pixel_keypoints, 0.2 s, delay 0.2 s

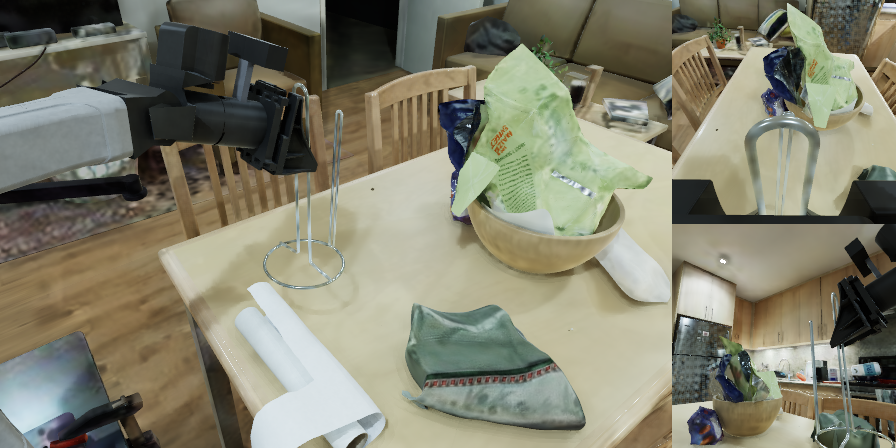R -47 -85 656, 73 -4 68, 63 42 -65, 28. Camera 603, 0 -81 -59

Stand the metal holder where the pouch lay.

R380373553442364547460378560
